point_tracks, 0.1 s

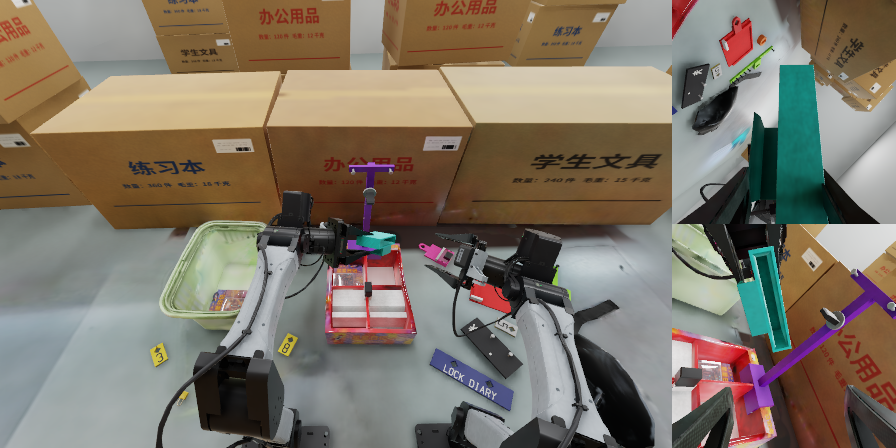R 223 62 625, -83 -29 48, 31 -95 -5, 71. L 69 45 650, 93 6 37, 11 -99 -12, 40. Camera 822, -2 -68 -73
0: (496.1, 272.0, 0.568)
1: (430.0, 271.2, 0.628)
2: (443.2, 232.5, 0.623)
10: (316.2, 241.2, 0.606)
11: (367.6, 230.5, 0.646)
12: (364.3, 256.1, 0.653)

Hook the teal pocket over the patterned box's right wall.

0: (484.4, 263.1, 0.578)
1: (420.3, 266.6, 0.631)
2: (430.0, 227.8, 0.617)
10: (314.5, 237.4, 0.593)
11: (367.5, 227.3, 0.629)
12: (364.9, 248.2, 0.639)
